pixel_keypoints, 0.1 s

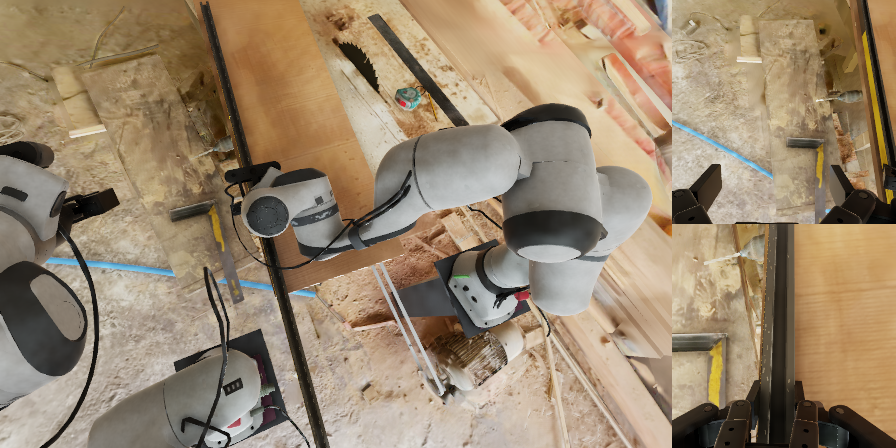R -210 -59 903, -27 -13 95, 94 -24 23, 30. L -415 -30 541, -28 -25 93, 93 -32 20, 88. Camera 969, 14 -28 -95

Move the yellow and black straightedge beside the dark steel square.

R424460426418457440425454432
